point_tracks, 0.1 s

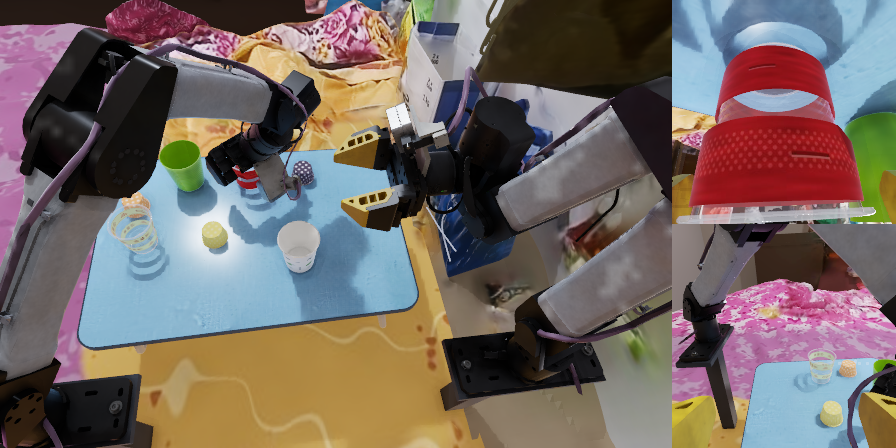R 13 -56 510, -99 8 -11, -12 -83 54, 73. L -179 -127 771, -47 9 88, -70 57 -44, 94. Camera 662, 6 -53 -84
0: (437.5, 173.7, 0.523)
1: (351.7, 209.3, 0.485)
2: (341.6, 152.8, 0.535)
10: (261.9, 140.5, 0.666)
11: (218.2, 172.9, 0.746)
12: (265.6, 143.6, 0.796)

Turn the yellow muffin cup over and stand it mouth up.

0: (437.5, 173.9, 0.523)
1: (351.7, 209.5, 0.485)
2: (341.6, 153.1, 0.535)
10: (259.2, 119.4, 0.628)
11: (214.4, 157.1, 0.709)
12: (264.3, 126.3, 0.758)
